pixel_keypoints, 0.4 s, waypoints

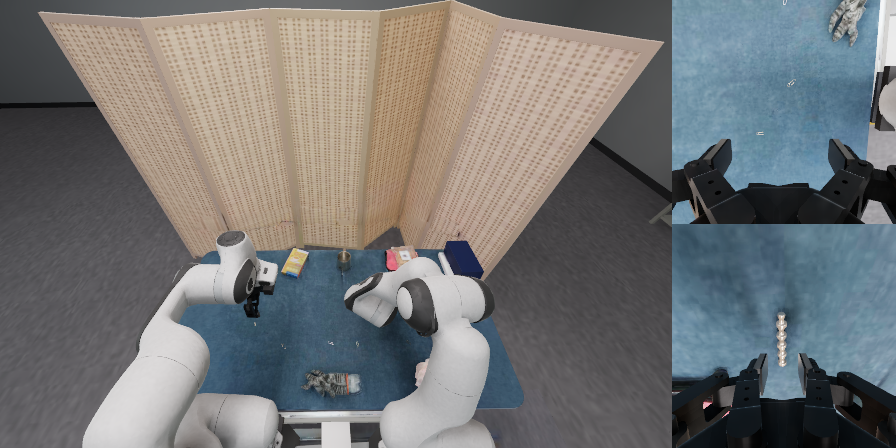R 190 299 1226, -2 24 97, -100 2 -3, 29. L -257 265 904, 2 70 71, -3 71 -70, 85. Camera 1150, 0 -69 -72

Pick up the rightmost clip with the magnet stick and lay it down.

R545604523546603520535603520
